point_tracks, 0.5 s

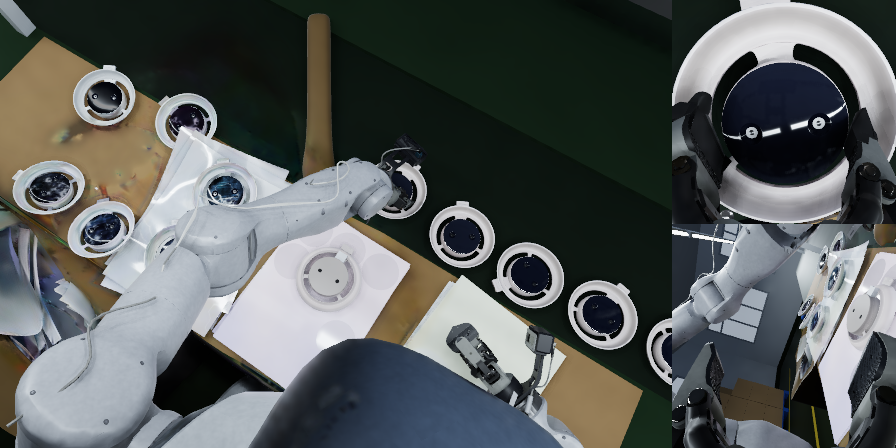R 214 194 851, -64 -76 13, 17 2 99, 97. L 139 -82 1125, 37 -7 93, 68 70 -22, 87. Camera 1064, 0 -31 -95
0: (502.7, 387.4, 0.835)
1: (459.3, 340.4, 0.793)
2: (454.1, 327.1, 0.908)
10: (380.6, 189.1, 1.014)
11: (411.5, 205.0, 1.113)
12: (379.2, 173.9, 1.137)

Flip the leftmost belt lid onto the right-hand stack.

0: (503.1, 383.9, 0.836)
1: (458.0, 338.4, 0.794)
2: (452.6, 325.4, 0.909)
10: (378.8, 181.9, 0.988)
11: (406.8, 193.5, 1.089)
12: (384.9, 173.3, 1.107)
